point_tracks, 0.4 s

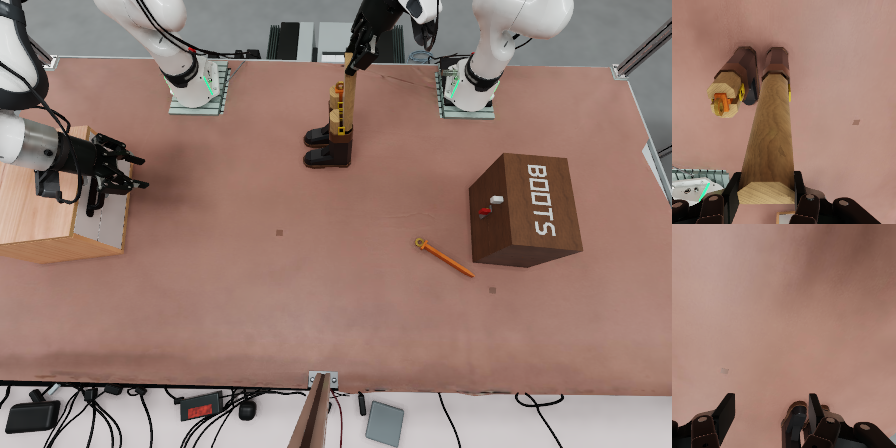R -480 -125 731, 44 11 89, -31 -91 27, 66. L 31 -367 669, -42 31 85, 3 94 -33, 46. Camera 936, 0 -32 -95
0: (84.7, 158.3, 0.624)
1: (145.1, 188.6, 0.719)
2: (140.5, 158.8, 0.742)
10: (378.6, 13.9, 0.567)
11: (350.5, 73.7, 0.658)
12: (349.2, 51.5, 0.680)

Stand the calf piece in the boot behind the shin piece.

0: (84.6, 158.2, 0.624)
1: (145.0, 188.7, 0.719)
2: (140.5, 158.7, 0.742)
10: (374.3, 23.0, 0.582)
11: (347.0, 73.0, 0.680)
12: (346.6, 64.5, 0.689)
